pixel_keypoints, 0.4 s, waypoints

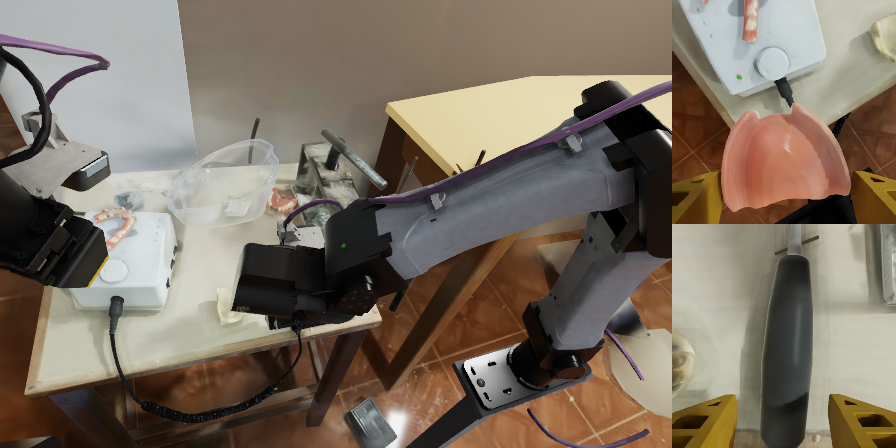R -58 111 575, -31 21 93, 94 -10 34, 43. L -279 33 397, -8 46 88, 95 31 -7, 60. Camera 549, 16 -65 -74

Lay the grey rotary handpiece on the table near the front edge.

R477628530440630532478624523 L138454500254568500186532500
